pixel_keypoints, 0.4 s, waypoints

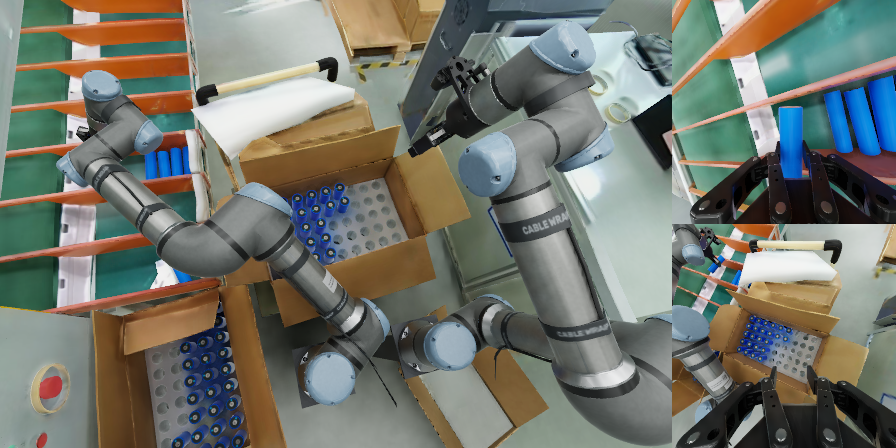R 186 -170 705, -42 23 88, 73 -49 48, 50. L -697 -218 974, -52 32 79, 86 21 47, 35. Camera 1083, 11 -35 -93

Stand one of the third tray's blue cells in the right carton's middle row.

R581240488532314407535305439 L272362500278395492270393509
